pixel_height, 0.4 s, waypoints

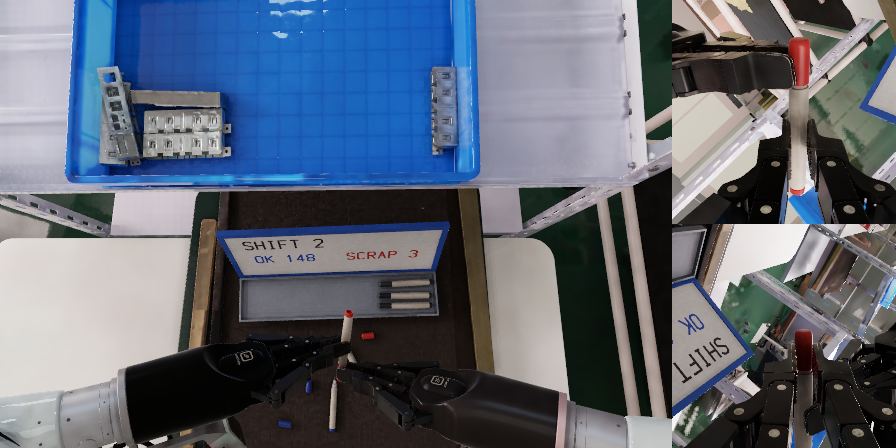R -10 560 -65, -89 42 19, -45 -79 -40, 10. L -21 540 -31, 89 40 21, -44 73 52, 9. Camera 871, -4 97 22, 100 5 0

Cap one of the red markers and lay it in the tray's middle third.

R353376309501502500515 L341338333499501501491
